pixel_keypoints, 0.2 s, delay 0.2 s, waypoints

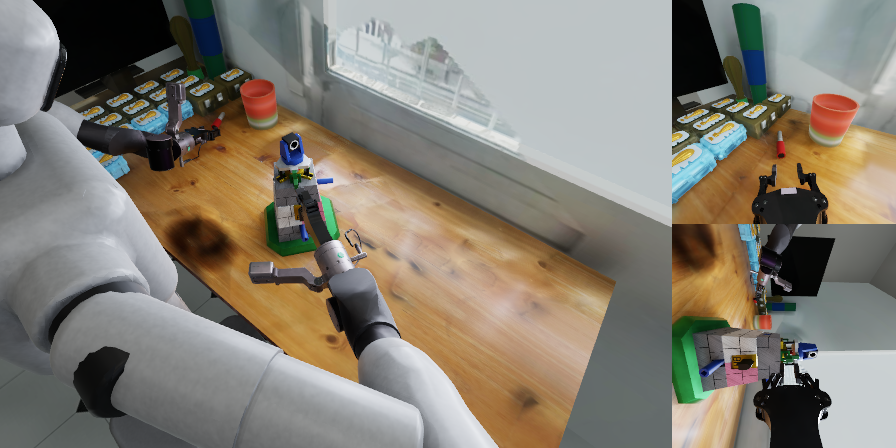R -70 -53 725, -40 -75 53, 1 -58 -81, 18. L -401 -293 1114, 15 -47 87, 99 12 -11, 39. Camera 735, 0 -62 -78

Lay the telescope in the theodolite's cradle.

R488529500467471503465451497 L355374511383362512362359511
